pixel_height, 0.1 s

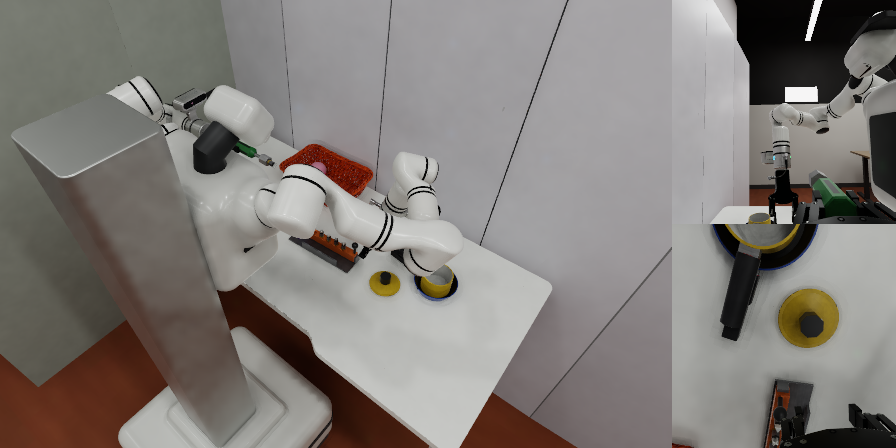R 84 892 780, -27 95 15, -43 2 -90, 50. L -261 703 982, 78 -10 -61, -62 1 -79, 28. Camera 1027, 0 72 70, 100 0 0

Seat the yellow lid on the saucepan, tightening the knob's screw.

R373252122495498490499 L240146324500500500473
